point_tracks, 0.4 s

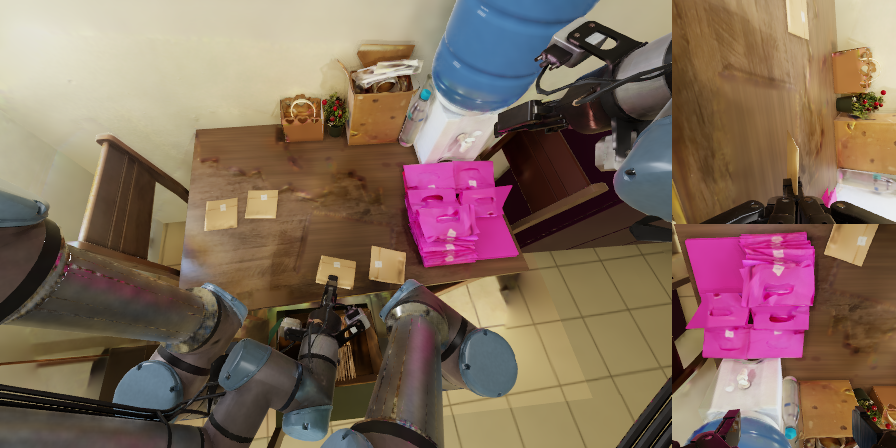R 321 -166 442, -5 -10 99, -100 7 -5, 88. L -7 145 657, 14 -57 81, 12 -80 -59, 1. Camera 769, 3 -40 -91
0: (593.8, 102.7, 0.323)
1: (550.4, 127.0, 0.445)
2: (490.8, 130.2, 0.440)
10: (325.2, 321.1, 0.560)
11: (333.7, 277.4, 0.651)
12: (332.8, 282.8, 0.663)

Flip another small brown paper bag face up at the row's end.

0: (593.8, 102.7, 0.323)
1: (550.4, 127.0, 0.445)
2: (490.7, 130.2, 0.440)
10: (326.3, 313.2, 0.567)
11: (332.4, 271.9, 0.661)
12: (331.6, 277.3, 0.673)
